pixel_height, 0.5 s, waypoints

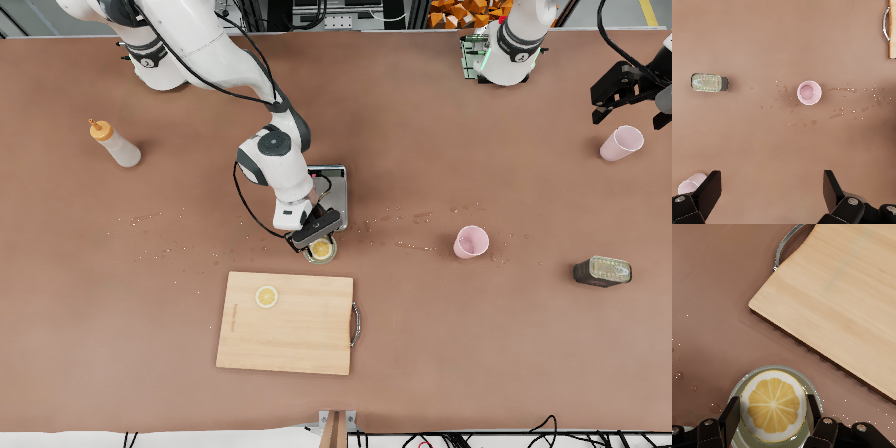R -62 1020 277, 22 90 -37, -85 -1 -52, 57. L 418 526 332, 0 100 -3, -99 0 13, 84. Camera 1063, -2 95 32, 100 2 0

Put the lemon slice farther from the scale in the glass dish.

R319245032500500499465
